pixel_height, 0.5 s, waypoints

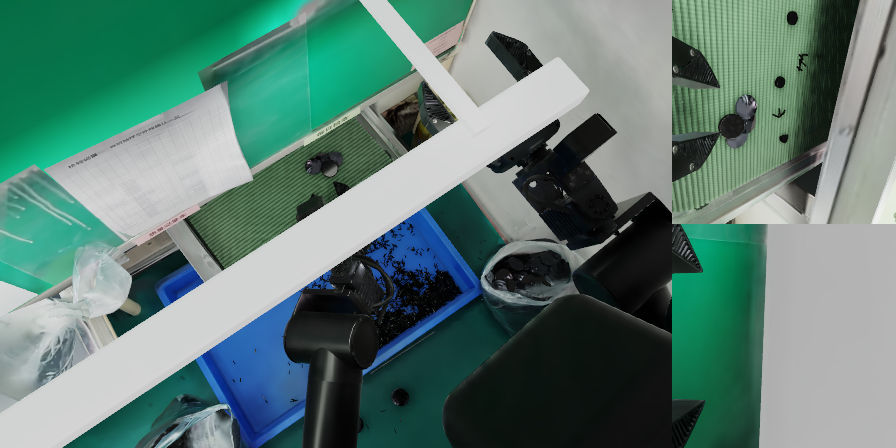R 136 604 412, -60 -14 79, 80 -5 60, 103. L -16 993 371, -18 57 80, 86 -29 41, 41. Camera 1214, 0 95 30, 100 0 0

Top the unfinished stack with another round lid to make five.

R447052609500500500500 L321181222501500502501
